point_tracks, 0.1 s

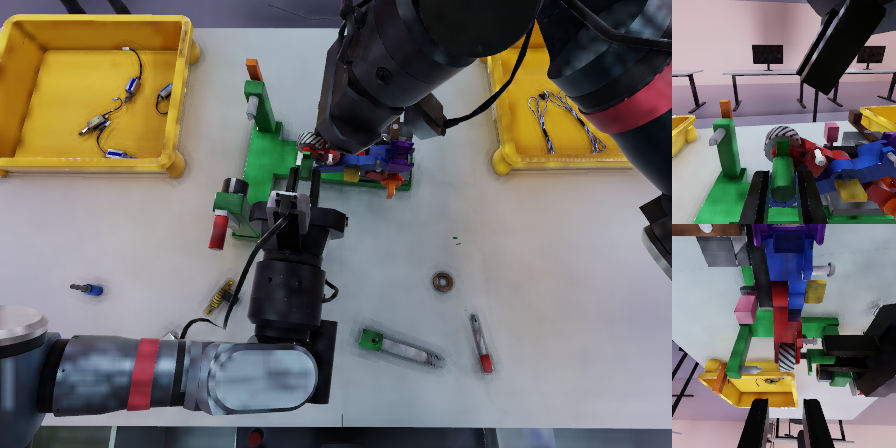R -12 -125 438, -47 17 87, -12 96 -25, 22. L -41 -65 494, 12 -95 28, 99 11 -3, 16. Camera 602, 0 -29 -96
0: (385.2, 64.6, 0.334)
1: (328.4, 104.2, 0.444)
2: (324.1, 135.2, 0.433)
10: (292.3, 263.3, 0.460)
11: (318.9, 176.9, 0.493)
12: (292.4, 174.0, 0.494)

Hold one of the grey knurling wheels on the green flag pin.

0: (385.1, 64.4, 0.334)
1: (328.4, 104.4, 0.443)
2: (324.1, 134.8, 0.433)
10: (292.9, 260.7, 0.460)
11: (317.6, 174.6, 0.494)
12: (294.8, 172.1, 0.495)
